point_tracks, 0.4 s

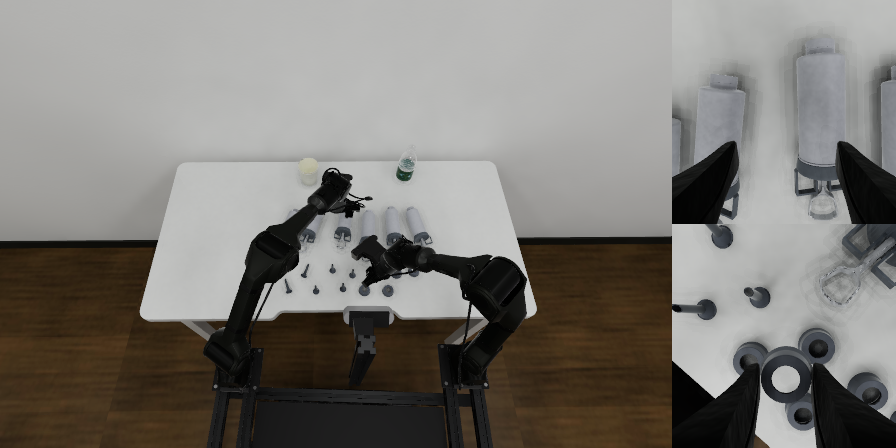R 115 149 1076, -18 36 92, 73 -58 37, 31. L 1 -40 1161, -1 28 96, 98 17 -4, 65. Camera 1079, 0 -50 -87
0: (387.1, 264.0, 0.966)
1: (368.6, 279.9, 1.067)
2: (380.5, 269.0, 1.086)
10: (336.6, 198.3, 1.046)
11: (349.4, 213.7, 1.159)
12: (323.2, 209.3, 1.163)

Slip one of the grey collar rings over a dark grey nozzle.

0: (375.1, 259.5, 0.968)
1: (359.0, 275.2, 1.070)
2: (368.0, 266.5, 1.085)
10: (343.5, 195.7, 1.072)
11: (355.7, 209.1, 1.186)
12: (330.4, 205.6, 1.190)
